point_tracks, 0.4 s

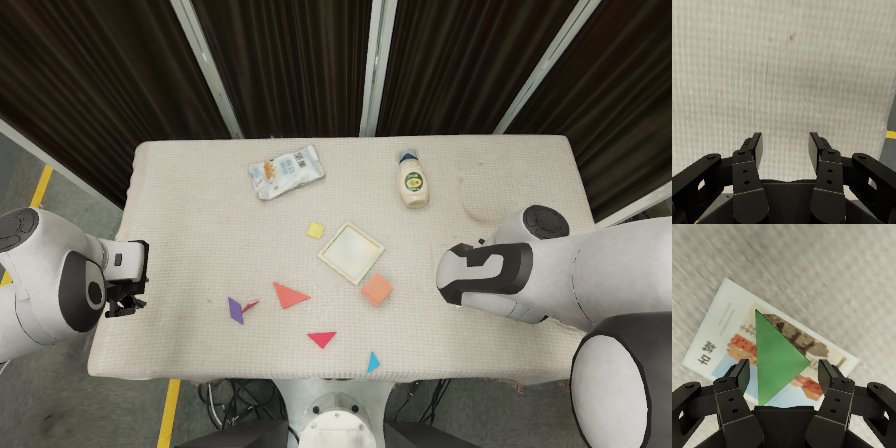R 319 131 862, 1 41 91, -66 69 -30, 61. L -405 138 770, 1 40 92, 10 91 -40, 42. Camera 866, -1 -40 -92
0: (493.8, 264.9, 0.753)
1: (483.7, 268.2, 0.874)
2: (464.2, 293.9, 0.850)
10: (105.6, 274.8, 0.661)
11: (137.6, 306.1, 0.758)
12: (140.9, 276.5, 0.783)

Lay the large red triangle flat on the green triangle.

0: (485.9, 260.9, 0.719)
1: (476.2, 264.5, 0.841)
2: (456.4, 291.6, 0.817)
10: (105.4, 275.0, 0.660)
11: (137.5, 306.1, 0.758)
12: (140.9, 276.6, 0.783)
